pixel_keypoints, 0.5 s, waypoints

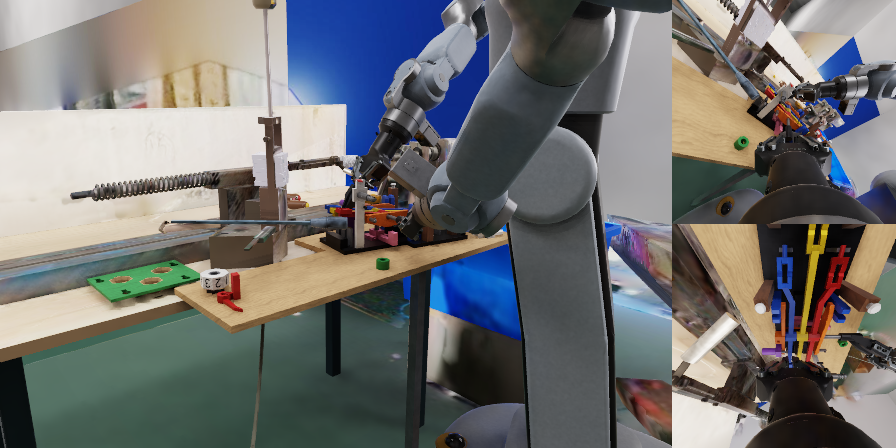R 19 -31 1025, -54 84 -10, 48 20 -85, 9. L 128 -5 947, -12 12 98, 61 -77 17, 15. Camera 307, 0 -97 -25

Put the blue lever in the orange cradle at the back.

R542402500507476496512478504 L583481515568488512562500515
